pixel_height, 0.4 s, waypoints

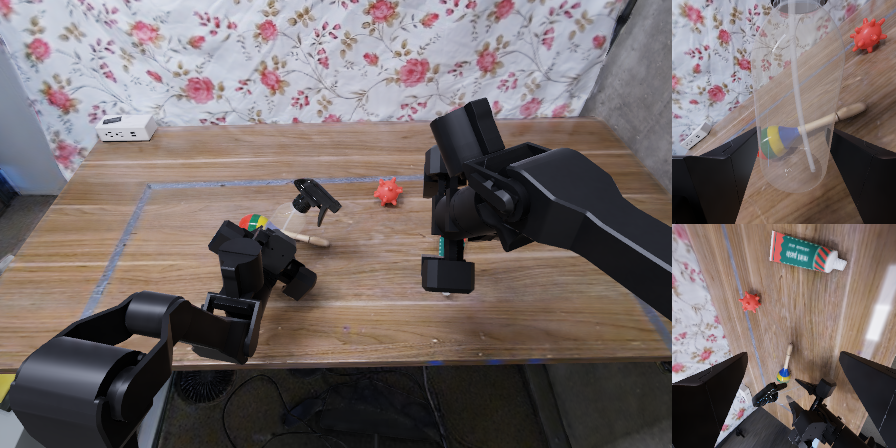R 127 416 388, -16 80 59, -7 58 -81, 84. L -128 546 479, 9 24 97, 80 56 -22, 55. Camera 637, -1 73 69, 100 2 0

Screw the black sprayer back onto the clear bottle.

R428225222500500500502 L206251071512468450491
